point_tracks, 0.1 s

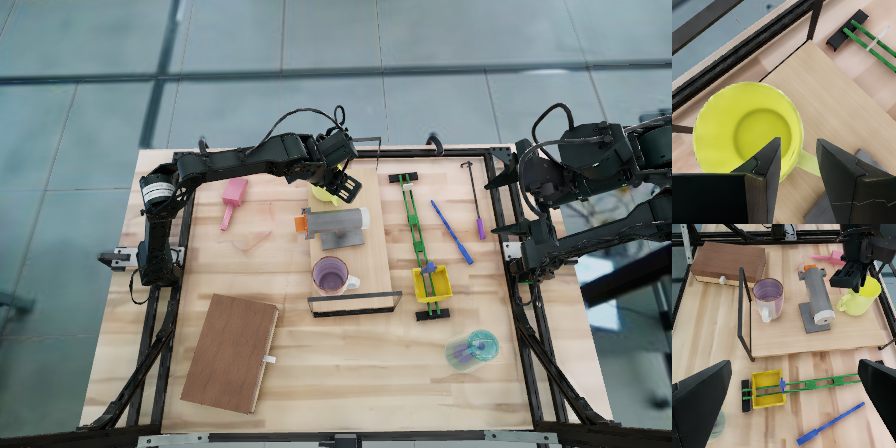R 277 -28 709, -71 27 65, 2 -92 40, 81. L -7 -112 1008, 29 1 96, 79 57 -24, 23. Camera 1036, -2 -40 -92
0: (570.0, 184.7, 0.631)
1: (499.5, 234.7, 0.689)
2: (491.4, 182.4, 0.729)
10: (316.7, 172.3, 0.893)
11: (340.0, 183.3, 1.003)
12: (326.3, 173.9, 1.013)

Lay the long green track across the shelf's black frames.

0: (564.3, 184.5, 0.635)
1: (496.1, 235.3, 0.695)
2: (486.9, 182.9, 0.734)
10: (316.8, 172.4, 0.893)
11: (340.1, 183.4, 1.003)
12: (326.1, 173.8, 1.013)
